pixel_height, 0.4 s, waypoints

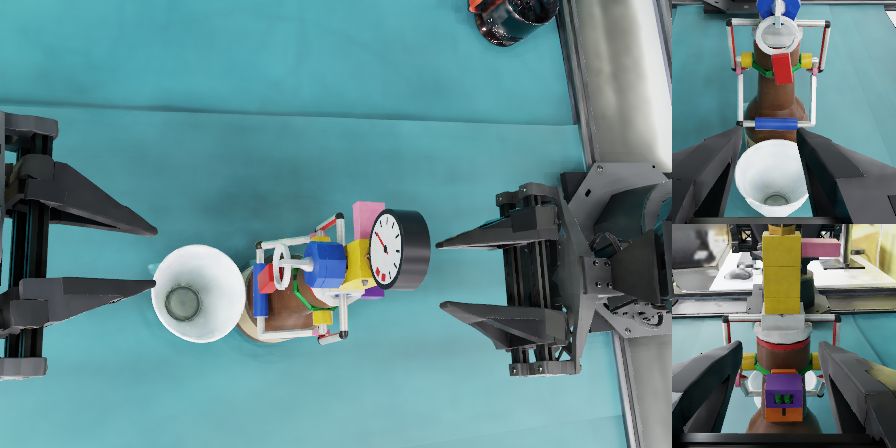R 297 495 96, -99 -10 -3, -3 1 100, 40. L 62 494 93, 97 24 3, 3 -1 -100, 29. Camera 696, 36 90 23, 93 -37 0

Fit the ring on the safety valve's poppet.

R458275201501500500501 L139256202500500500501
